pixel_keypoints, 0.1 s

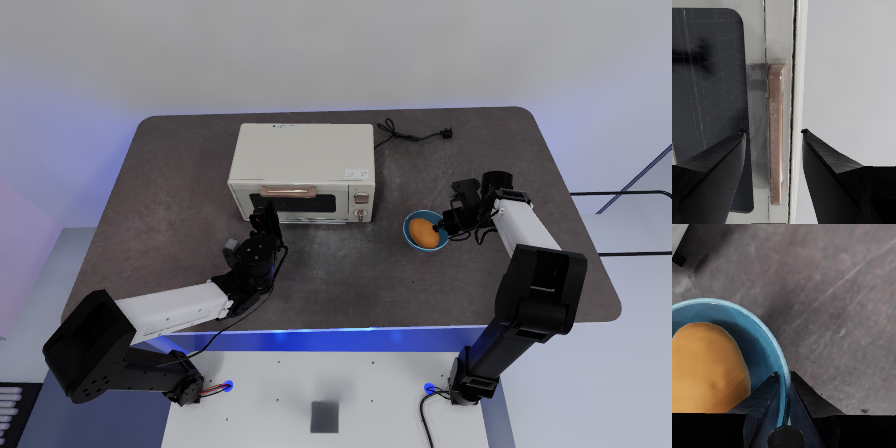R 277 0 915, -36 12 92, 90 -22 38, 6. L -149 -31 820, 4 -78 63, 0 -63 -78, 35. Camera 865, -2 -54 -84

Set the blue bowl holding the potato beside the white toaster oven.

R639501495600517489605514488 L428544500435470503438490497
